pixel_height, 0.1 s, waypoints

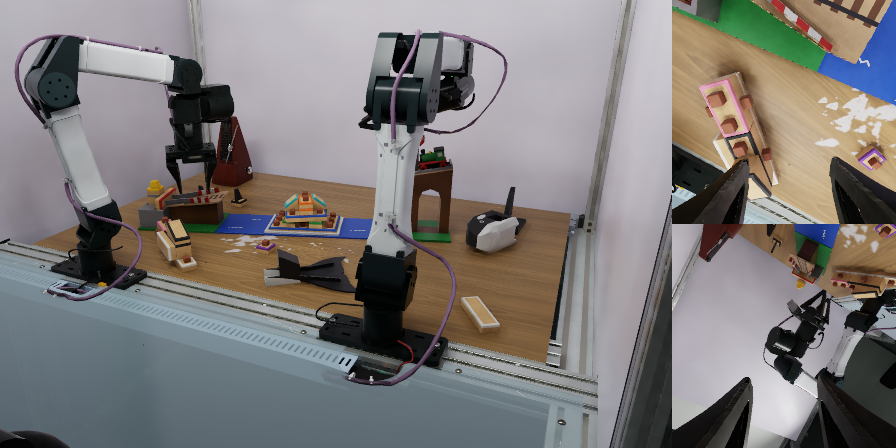R 63 208 1111, -85 32 42, -23 50 -84, 40. L -312 370 1162, 0 100 1, 96 0 29, 52. Camera 503, 0 37 93, 100 0 0

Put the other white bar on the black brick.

R367116296499501500499 L164197108499474498501
